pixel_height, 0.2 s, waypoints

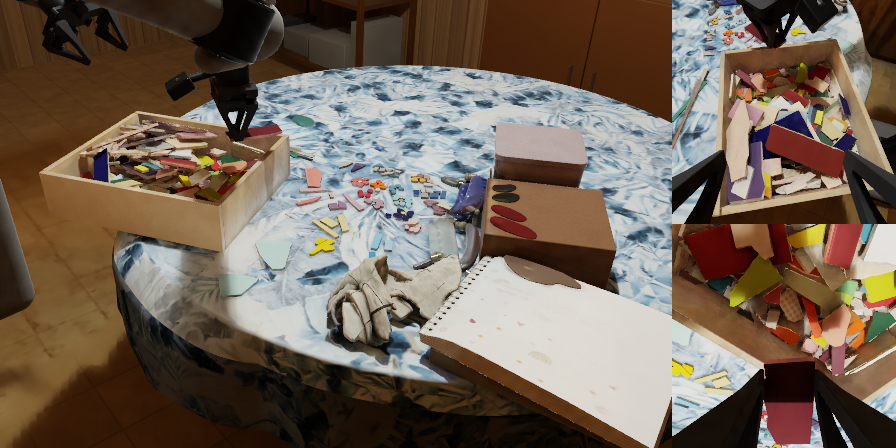R -169 460 1040, 0 100 -1, -32 1 95, 36. L -411 354 1143, 71 61 -36, -45 1 -89, 89. Camera 605, 1 53 85, 100 -1 0

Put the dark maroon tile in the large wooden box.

R229129140500499500464 L104051251500500500499
